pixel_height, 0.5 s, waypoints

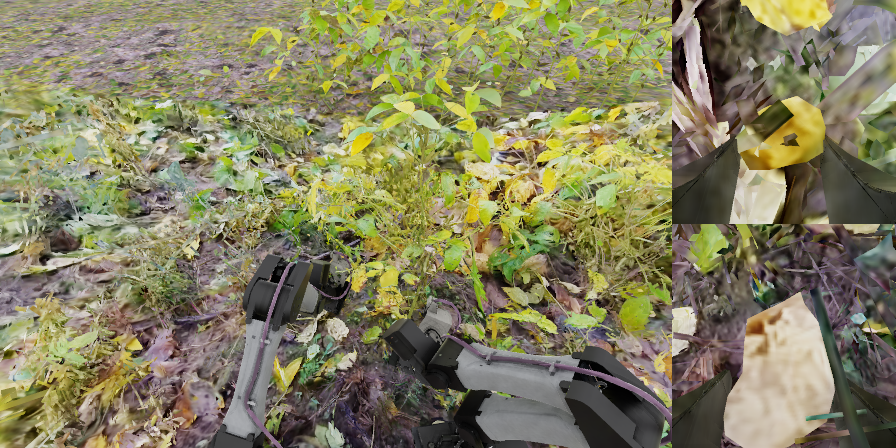R 174 846 418, 6 73 68, 93 21 -31, 58. L 2 965 664, 43 65 63, 83 -1 -56, 46. Camera 987, 0 69 72, 100 0 0

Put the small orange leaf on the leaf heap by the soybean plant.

R376341157518504494493 L342298021502503500520
